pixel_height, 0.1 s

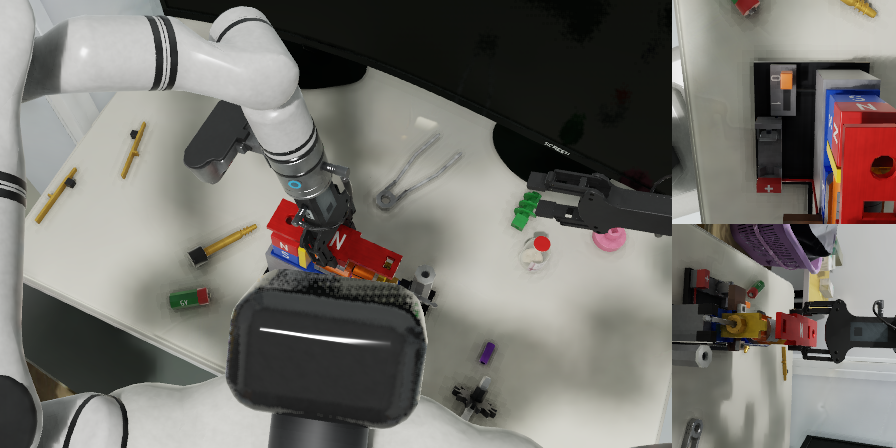R 232 699 361, -84 38 38, -37 -92 10, 52. L 1 803 352, 23 97 -11, 44 0 90, 44. Camera 981, 0 91 42, 100 0 0

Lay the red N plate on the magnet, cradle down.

R546196282500500500499 L335242176500500500456
